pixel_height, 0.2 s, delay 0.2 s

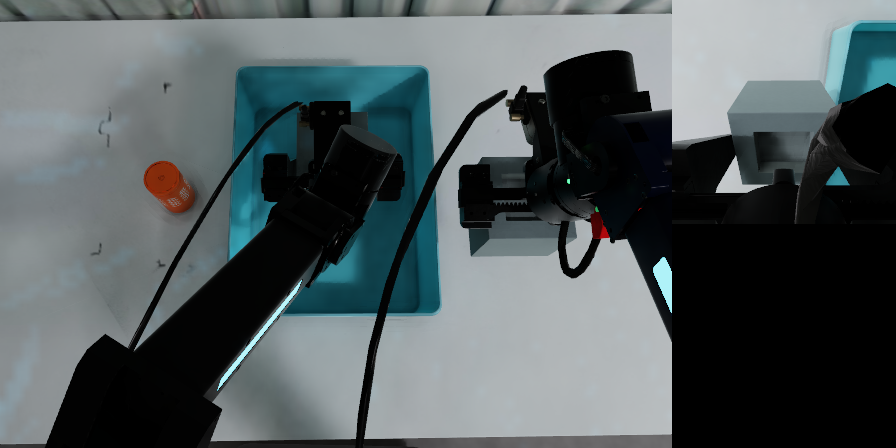R 199 574 177, -1 98 19, -100 -1 -1, 90. L -4 705 274, -1 78 63, -100 0 -1, 93. Camera 763, 0 96 26, 100 0 0

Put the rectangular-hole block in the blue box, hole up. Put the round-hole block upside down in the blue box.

R527201193502501499483 L334161058502500500483
